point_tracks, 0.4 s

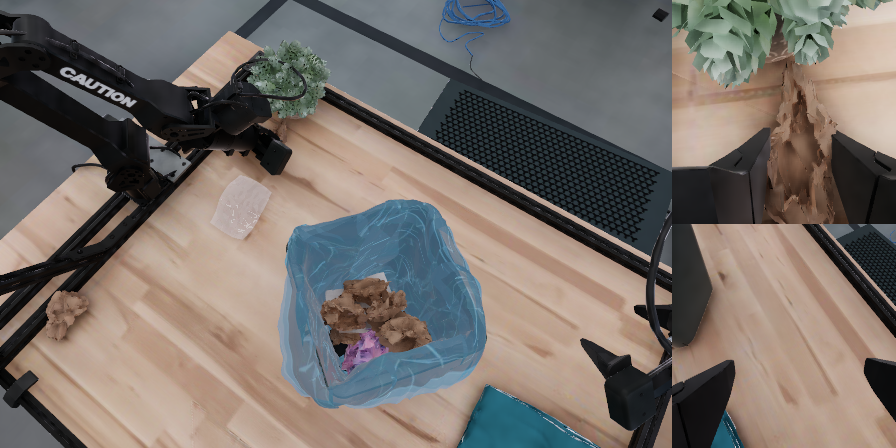R 331 125 505, -31 -24 92, 88 -43 18, 79. L -126 -167 842, 45 -12 89, 74 61 -29, 30. Camera 710, -1 -41 -91
0: (737.4, 391.2, 0.394)
1: (585.3, 350.7, 0.496)
2: (649.7, 310.4, 0.514)
10: (230.8, 134.8, 0.735)
11: (280.5, 145.7, 0.835)
12: (262.7, 131.4, 0.849)

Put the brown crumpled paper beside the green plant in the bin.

0: (737.4, 391.1, 0.394)
1: (585.0, 350.8, 0.496)
2: (649.7, 310.4, 0.514)
10: (223.1, 128.3, 0.693)
11: (275.4, 147.9, 0.792)
12: (260.2, 131.8, 0.807)
